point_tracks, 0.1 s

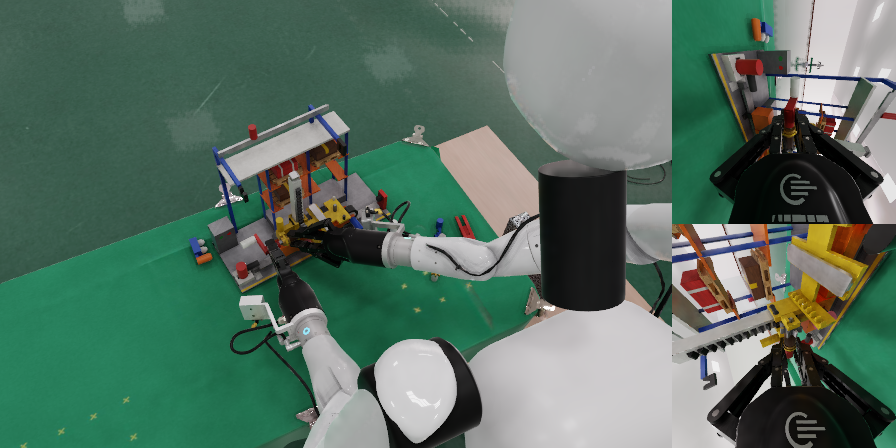R -91 32 1288, -85 -8 51, 23 82 52, 22. L -141 52 1280, -37 -58 72, -14 -74 -66, 18. Camera 1196, 0 -57 -82
0: (341.3, 244.1, 1.226)
1: (291.9, 230.8, 1.277)
2: (297.1, 246.3, 1.299)
10: (288.9, 283.5, 1.194)
11: (269.9, 241.3, 1.268)
12: (273.6, 253.7, 1.293)

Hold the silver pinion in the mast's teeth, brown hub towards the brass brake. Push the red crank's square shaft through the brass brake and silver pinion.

0: (341.3, 244.1, 1.226)
1: (292.0, 231.0, 1.277)
2: (297.1, 246.2, 1.299)
10: (290.7, 282.1, 1.194)
11: (272.9, 242.9, 1.275)
12: (274.8, 249.4, 1.288)
